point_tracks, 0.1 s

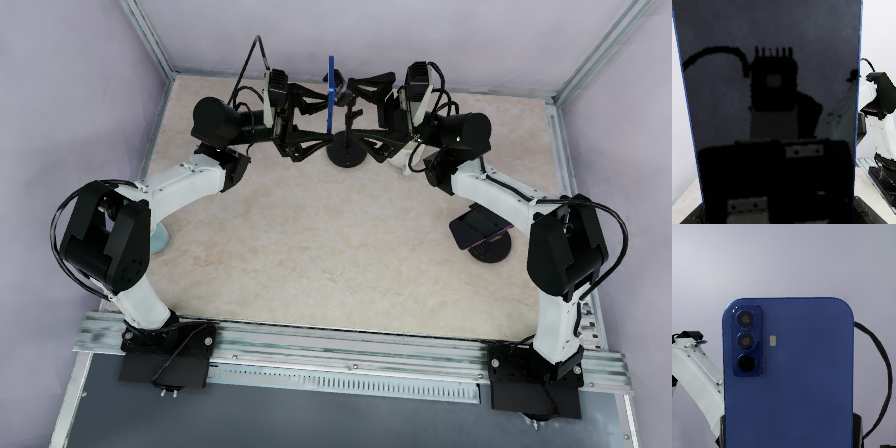R 33 -188 609, -92 -12 -38, -3 -93 36, 91. L -14 -181 645, 98 -4 -20, -4 93 -37, 72. Camera 883, 1 -37 -93
0: (416.9, 125.9, 0.655)
1: (357.5, 138.4, 0.590)
2: (354.5, 82.7, 0.629)
10: (262.7, 126.2, 0.668)
11: (326.6, 142.1, 0.628)
12: (328.9, 98.6, 0.662)

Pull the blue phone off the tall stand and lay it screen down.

0: (411.6, 123.7, 0.656)
1: (351.6, 133.0, 0.588)
2: (350.7, 77.6, 0.629)
10: (263.9, 126.3, 0.672)
11: (328.4, 130.4, 0.640)
12: (328.9, 106.7, 0.659)
